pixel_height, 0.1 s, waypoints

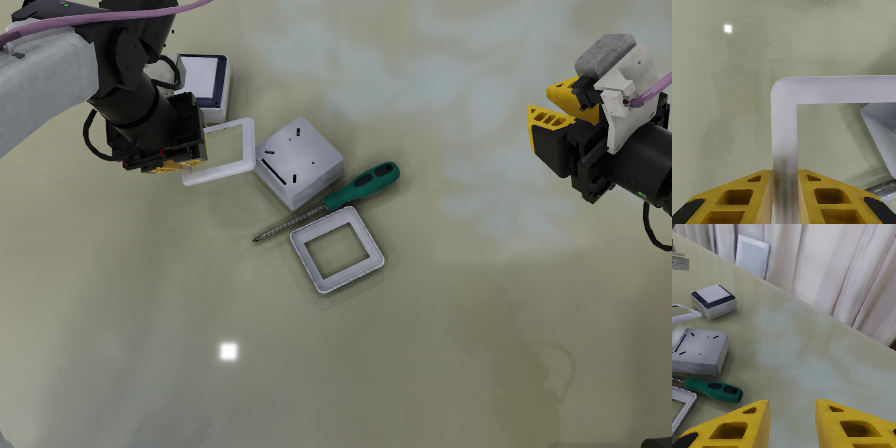R 194 502 357, -60 31 74, 73 -17 66, 23. L -175 661 398, 18 98 11, 97 -19 16, 12. Camera 730, 0 90 43, 100 0 0

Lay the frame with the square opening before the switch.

R552104231501501500501 L155151058523511520488
